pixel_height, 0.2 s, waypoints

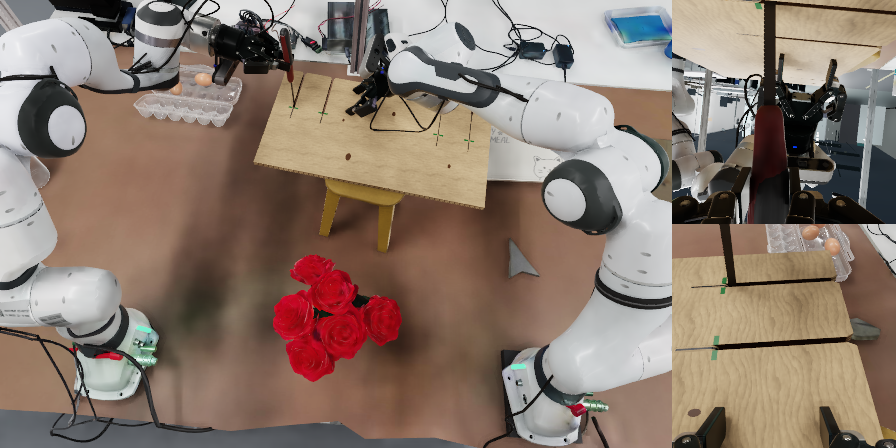R 61 939 823, -62 76 17, 26 0 96, 71. L -105 814 832, 96 16 -24, 23 11 97, 30. Camera 1196, 2 90 44, 100 -2 0

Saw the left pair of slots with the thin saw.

R353104243499499500499 L286049440510499494470
